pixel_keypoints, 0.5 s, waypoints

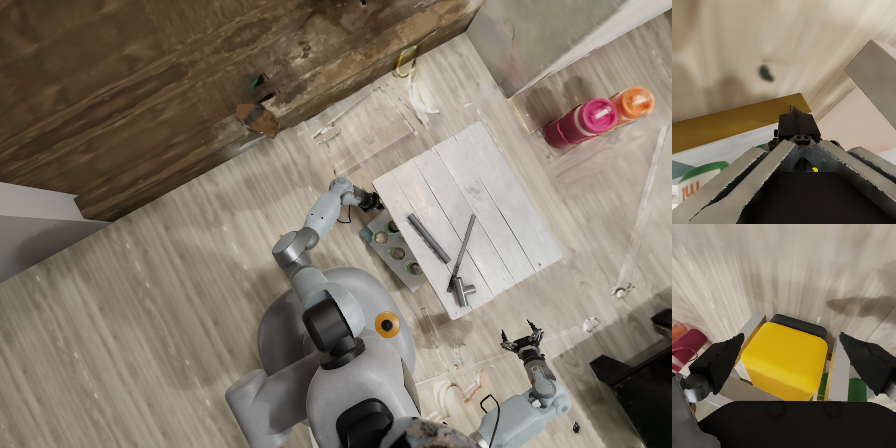R 682 382 1280, 8 -50 86, -80 49 35, 92. L 211 -70 1481, 66 20 73, 60 -72 -34, 0. Camera 1501, 0 -5 -100

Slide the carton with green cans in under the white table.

R690687500 L529462498547471497544476497
